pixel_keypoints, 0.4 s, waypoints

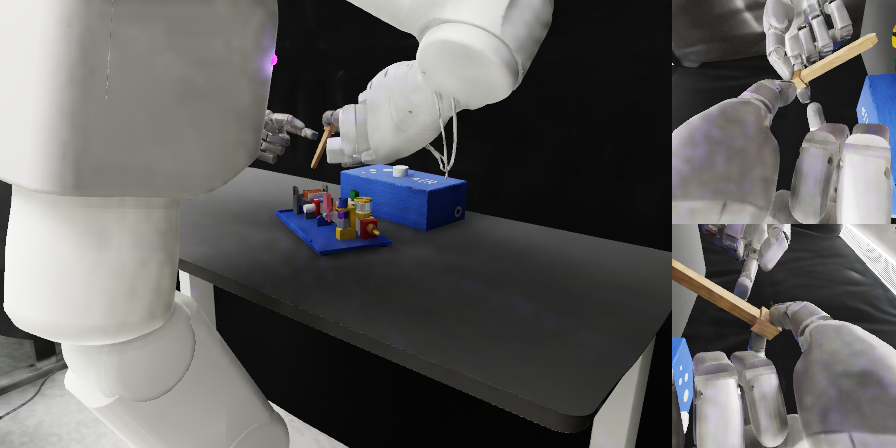R -10 -188 1064, -76 -18 63, -56 -31 -77, 13, tips -38 -89 192, -36 -108 192, -19 -80 97, 0 -82 92, 20 -87 81. L -59 -179 1085, 77 18 -61, 52 37 77, 19, tips -41 86 194, -39 111 194, -17 78 100, 1 80 93, 21 82 84. Camera 347, 0 -95 -30

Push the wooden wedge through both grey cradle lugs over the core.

R545359500497356495491348505t500500500i500500500m500500500l500500500 L421381613451418608439400610t500501500i500499500r500500500
